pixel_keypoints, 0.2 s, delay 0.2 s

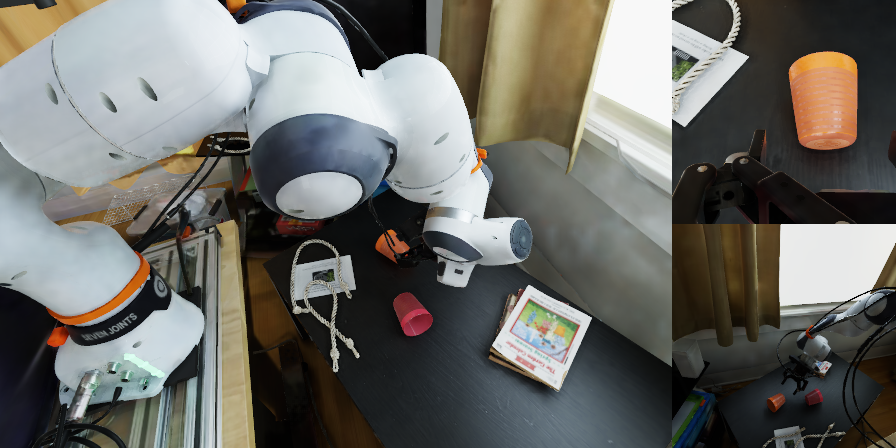R 192 65 872, -36 11 92, 78 -50 37, 88. Camera 771, -18 -71 -68

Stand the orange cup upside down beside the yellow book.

R602530506557548507587513506
